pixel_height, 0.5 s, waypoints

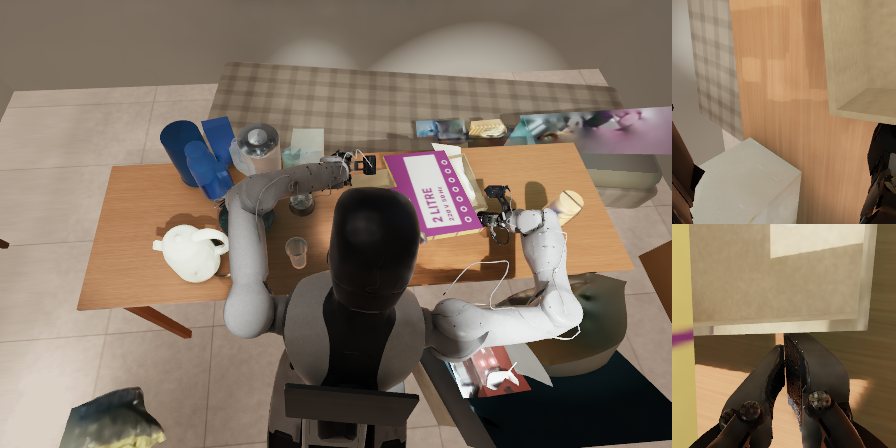R 556 1179 636, -40 78 47, 91 33 24, 0. L 73 1130 823, 28 74 61, 7 62 -78, 106. Camera 1203, 2 89 46, 100 -2 0

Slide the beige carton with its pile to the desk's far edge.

R478217023499504500501 L349163072505496496500
